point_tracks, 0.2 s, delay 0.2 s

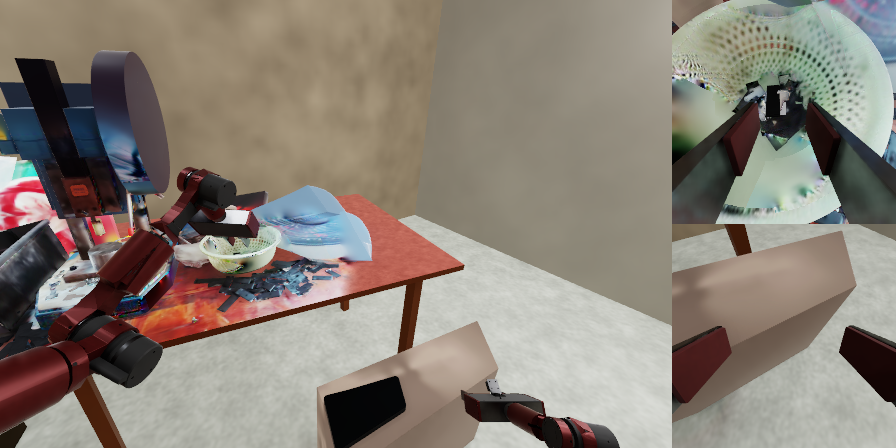R 411 485 822, -2 30 95, 100 1 1, 92. L -284 52 857, 6 49 87, 99 5 -10, 39. Base. Camera 505, 1 -91 -41
0: (505.7, 408.4, 0.708)
1: (461.8, 395.6, 0.822)
2: (501.0, 395.6, 0.823)
10: (223.2, 221.2, 0.753)
11: (249.1, 242.2, 0.854)
12: (229.9, 241.0, 0.860)
base: (0.000, 0.000, 0.000)

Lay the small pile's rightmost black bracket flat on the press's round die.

0: (505.8, 408.4, 0.708)
1: (461.9, 395.7, 0.822)
2: (501.0, 395.7, 0.823)
10: (193.3, 225.2, 0.651)
11: (226.8, 245.0, 0.757)
12: (205.3, 244.0, 0.761)
